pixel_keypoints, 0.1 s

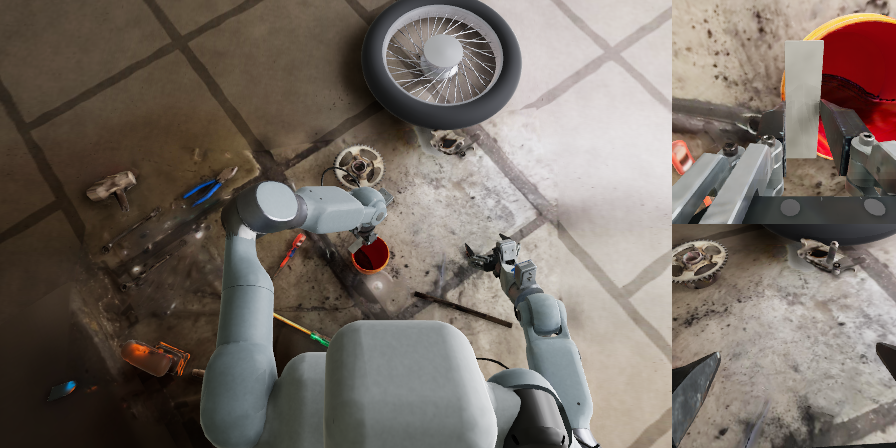R 407 41 1306, -21 -56 80, 96 -26 6, 101. L 77 49 1431, 1 31 95, 71 67 -23, 23. Camera 1498, -1 -31 -95

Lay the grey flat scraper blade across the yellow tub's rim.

L527508505527528507523522503
